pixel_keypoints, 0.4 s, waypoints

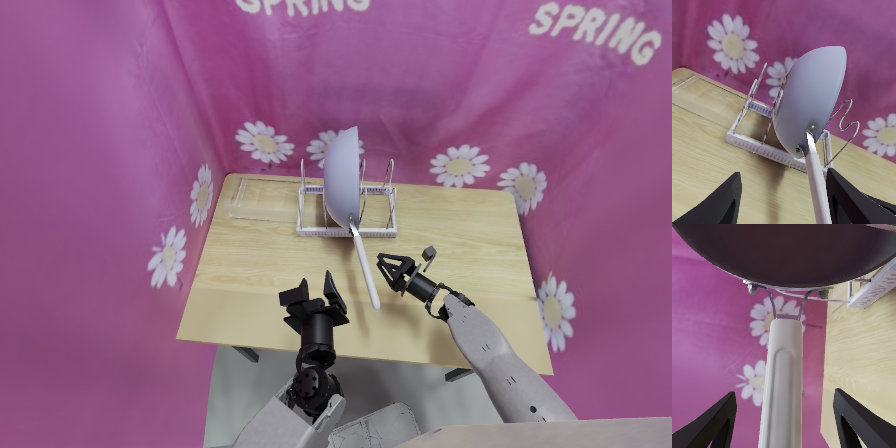R 118 97 858, -80 -52 31, 5 45 89, 60. L -38 113 663, -5 -72 70, 92 -30 -25, 51. Base. Head -20 58. Camera 946, 0 -53 -85

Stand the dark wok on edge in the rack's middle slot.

R586595499546546494544563503 L481669500498576499464592501
